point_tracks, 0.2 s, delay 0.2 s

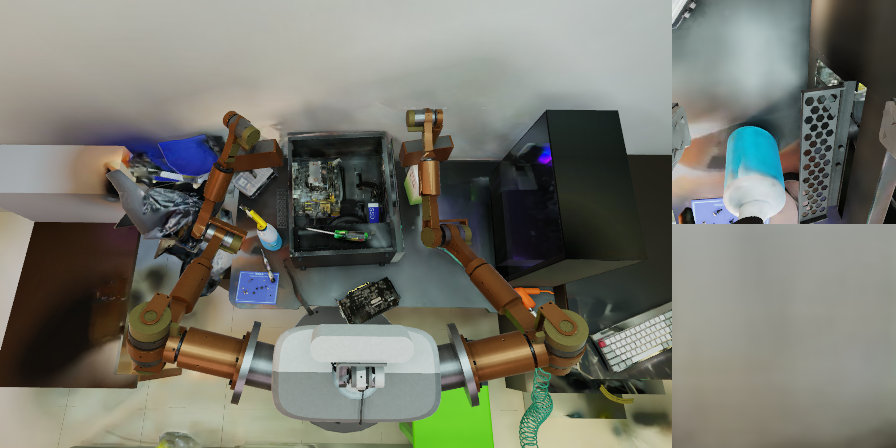R 290 -194 1344, 1 37 93, -99 15 -5, 76. L -230 -165 1258, 14 37 92, 99 -10 -11, 64. Camera 1373, 0 -31 -95
0: (426.2, 149.4, 1.233)
1: (432.6, 166.4, 1.346)
2: (405.6, 170.5, 1.342)
10: (253.1, 153.7, 1.147)
11: (278.0, 172.0, 1.253)
12: (253.1, 174.9, 1.262)

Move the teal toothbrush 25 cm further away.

0: (427.6, 149.8, 1.219)
1: (433.2, 165.6, 1.335)
2: (406.3, 169.6, 1.330)
10: (253.1, 153.6, 1.147)
11: (278.1, 172.0, 1.253)
12: (253.0, 174.9, 1.262)
